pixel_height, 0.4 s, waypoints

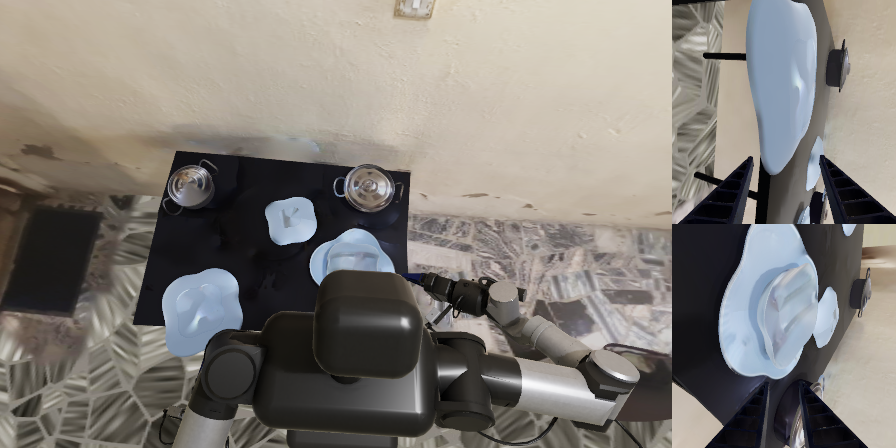R 205 1106 196, -77 56 30, -52 -83 20, 26. L -388 1179 -46, -24 38 89, -10 -92 37, 57. Camera 1234, -1 95 31, 100 1 0

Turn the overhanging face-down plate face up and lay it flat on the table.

R407278128500500500501 L210361038507500502499
